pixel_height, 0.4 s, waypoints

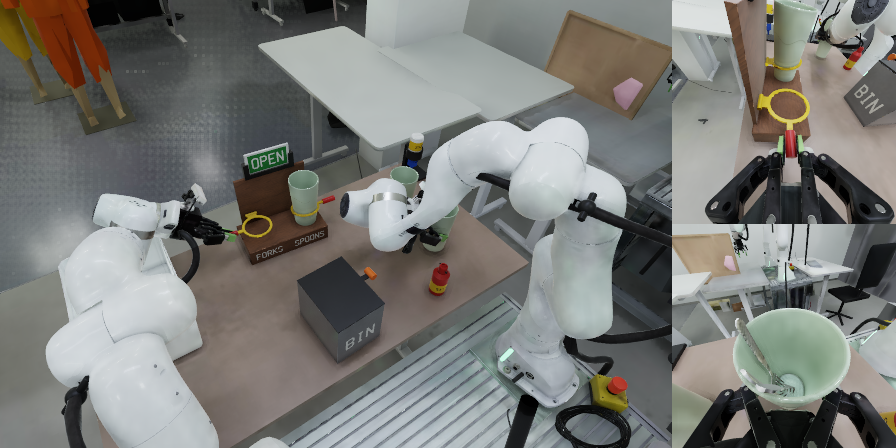R 320 904 861, 85 49 21, 24 0 -97, 78. L -300 887 810, 80 55 24, 44 -26 -86, 18. Camera 982, 1 72 70, 100 -1 0

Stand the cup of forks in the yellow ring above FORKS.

R442221109500500500460 L230236095500500500482
